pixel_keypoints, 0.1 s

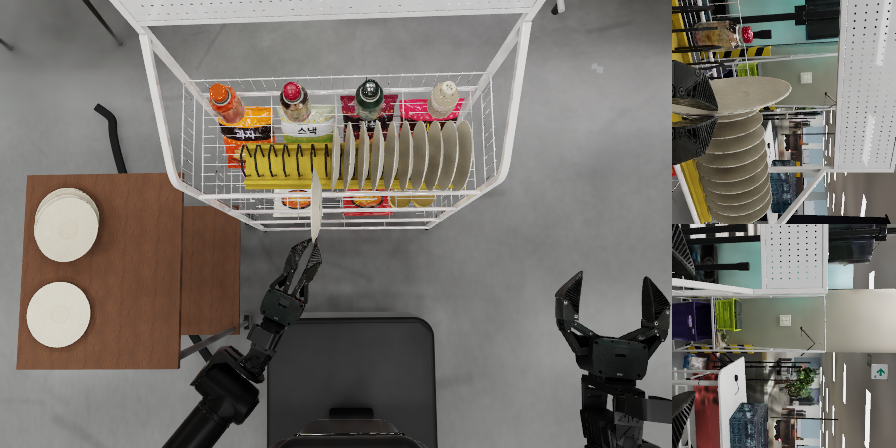R 426 61 715, 9 -99 10, 100 8 -5, 94. L -48 40 942, 42 -91 7, 91 41 -6, 4. Camera 1097, -4 -10 -99

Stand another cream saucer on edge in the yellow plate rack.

R773677500 L451590510480513510472508509
